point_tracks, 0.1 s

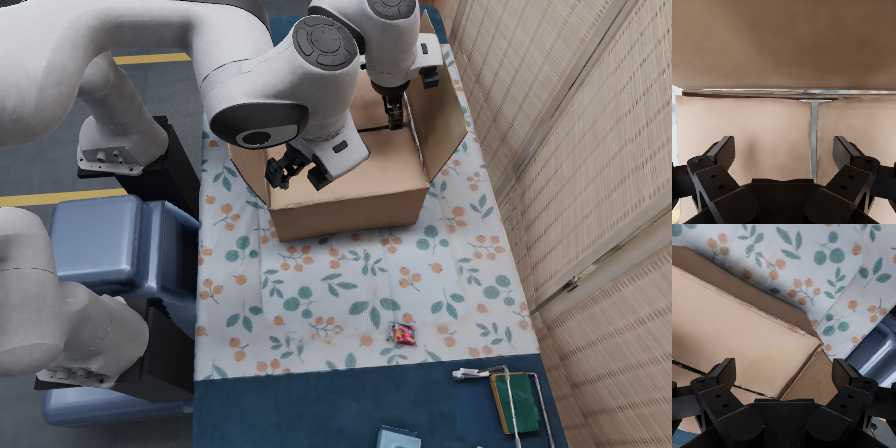R -52 -92 788, -13 29 95, -80 54 -27, 85. L 114 -247 972, 11 22 97, 15 96 -24, 85. Camera 971, 0 -45 -89
0: (310.7, 136.7, 0.674)
1: (330.1, 154.4, 0.802)
2: (280.0, 185.8, 0.773)
10: (390.5, 76.1, 0.856)
11: (394.8, 129.3, 0.960)
12: (385.9, 84.5, 0.985)

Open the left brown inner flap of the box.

0: (314.5, 137.9, 0.669)
1: (334.0, 157.0, 0.797)
2: (284.8, 190.0, 0.767)
10: (390.6, 80.2, 0.862)
11: (392.6, 131.0, 0.970)
12: (384.1, 85.5, 0.990)
